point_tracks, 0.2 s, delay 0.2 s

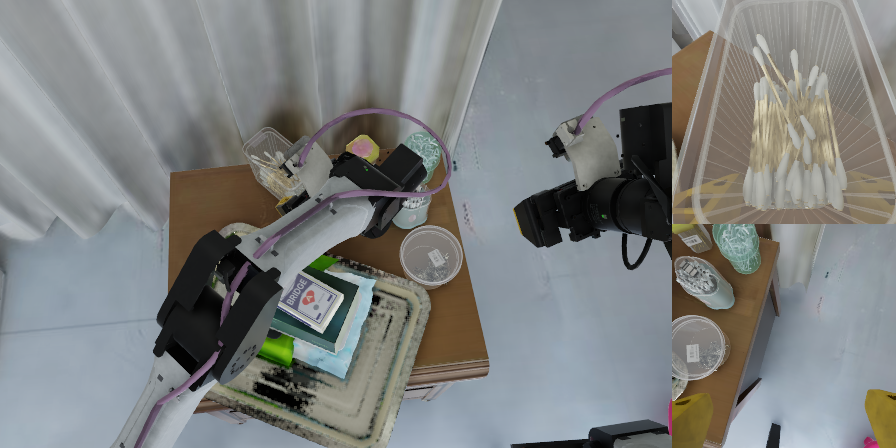R 280 -30 706, -19 -9 98, 92 -37 14, 86. L -54 -53 890, -57 -24 78, 69 -66 30, 57. Camera 847, -2 -41 -91
0: (626.6, 205.7, 0.588)
1: (523.1, 215.7, 0.698)
2: (596.3, 184.6, 0.713)
10: (346.3, 207.0, 0.796)
11: (318.9, 174.7, 0.902)
12: (284.3, 206.4, 0.879)

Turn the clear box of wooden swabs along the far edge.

0: (626.8, 205.8, 0.588)
1: (523.3, 215.6, 0.698)
2: (596.1, 184.6, 0.713)
10: (346.5, 204.0, 0.788)
11: (318.5, 171.8, 0.893)
12: (285.4, 202.5, 0.872)
